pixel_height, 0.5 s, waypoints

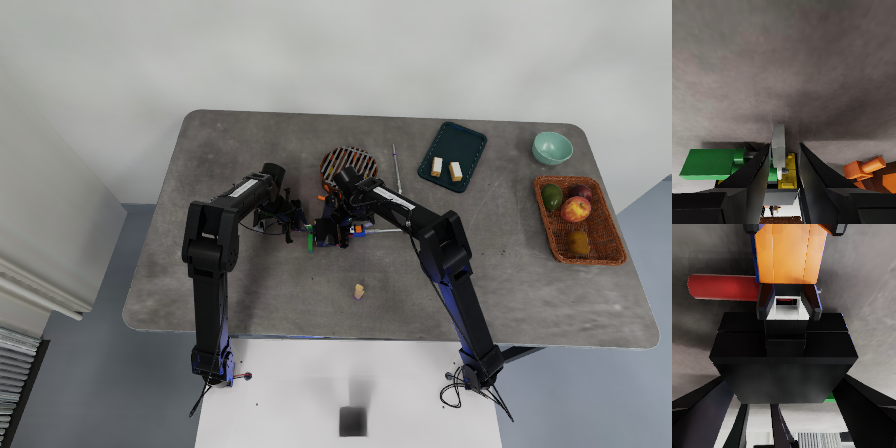R -15 951 511, -51 86 -3, 8 1 -100, 76. L -75 957 533, 50 87 4, -6 -1 100, 22. Camera 979, 2 87 49, 100 -2 0

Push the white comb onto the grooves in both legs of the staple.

R324232024500498499459 L297223048498501498501
